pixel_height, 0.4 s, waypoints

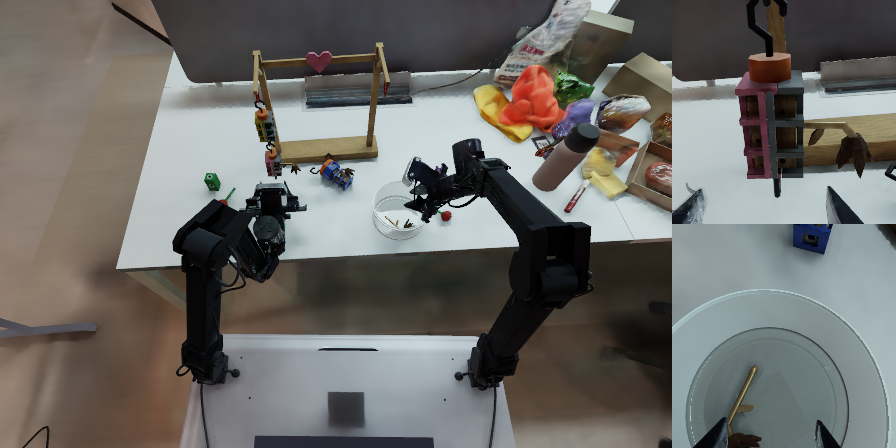R 186 762 494, -59 77 26, 42 2 91, 41. L -179 773 546, -10 -1 100, 99 5 10, 58. Camera 865, -1 87 48, 100 1 0

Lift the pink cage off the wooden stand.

R412199102500500500501 L274172094500501500501
